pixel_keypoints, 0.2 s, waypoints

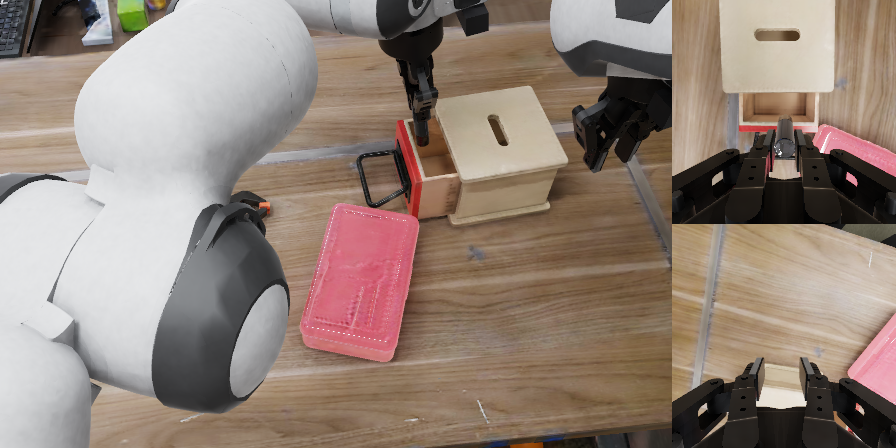R 304 -80 827, 0 58 81, -93 30 -22, 32. L 104 -153 947, 17 56 81, 19 79 -58, 17. Camera 883, 0 -58 -82

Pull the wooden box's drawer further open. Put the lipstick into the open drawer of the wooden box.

R810271500791383499755400501 L581200504592316510587300499
